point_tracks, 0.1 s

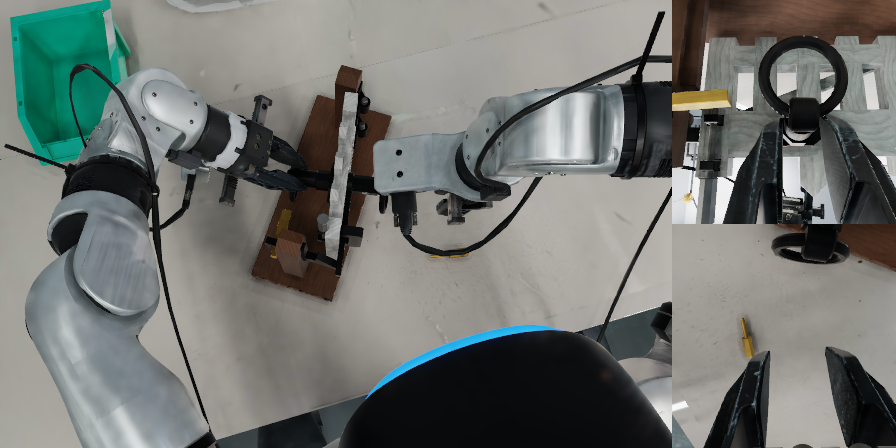R 111 -32 596, -14 19 97, -1 -98 19, 31. L -39 -52 608, 69 28 67, 13 -96 26, 18. Camera 675, 0 -28 -96
0: (489.3, 158.1, 0.479)
1: (444.1, 216.9, 0.591)
2: (441.7, 169.4, 0.600)
10: (203.2, 131.7, 0.529)
11: (301.9, 158.6, 0.613)
12: (296.5, 191.9, 0.604)

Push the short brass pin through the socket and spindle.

0: (518.3, 192.7, 0.494)
1: (467.4, 240.7, 0.606)
2: (462.8, 196.9, 0.614)
10: (203.1, 131.7, 0.529)
11: (300.5, 166.3, 0.611)
12: (297.7, 183.9, 0.606)
